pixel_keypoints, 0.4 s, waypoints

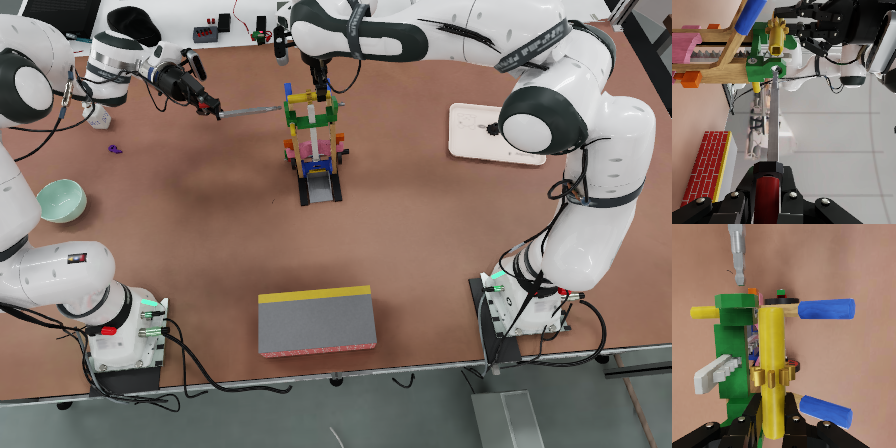R -38 -331 982, 3 44 90, -13 -89 44, 22. L -305 -295 979, 81 52 -29, -3 -45 -89, 22. Camera 1050, -1 -42 -91

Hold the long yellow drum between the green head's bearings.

R481248500486311505485302495 L348298500379323510381332490
